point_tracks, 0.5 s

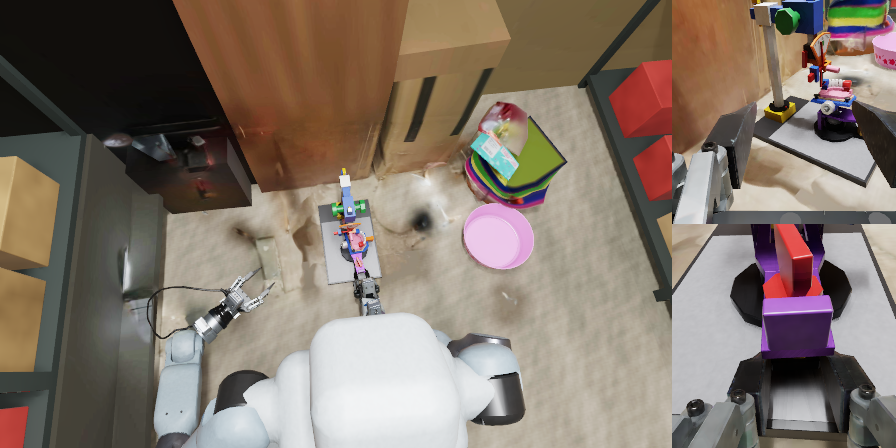R 86 167 1492, -20 -66 73, 97 -22 7, 30. L -212 160 1230, 69 -62 37, 70 69 -16, 60. Camera 1493, -1 -34 -94
0: (367.8, 295.2, 1.405)
1: (352.9, 271.0, 1.490)
2: (366.1, 268.0, 1.494)
10: (234.9, 304.3, 1.185)
11: (275.0, 286.4, 1.224)
12: (257.2, 267.5, 1.236)

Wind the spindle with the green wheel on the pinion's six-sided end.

0: (367.8, 295.4, 1.406)
1: (354.8, 270.9, 1.492)
2: (364.2, 268.7, 1.494)
10: (250.2, 283.1, 1.187)
11: (290.2, 270.7, 1.241)
12: (274.4, 248.9, 1.240)
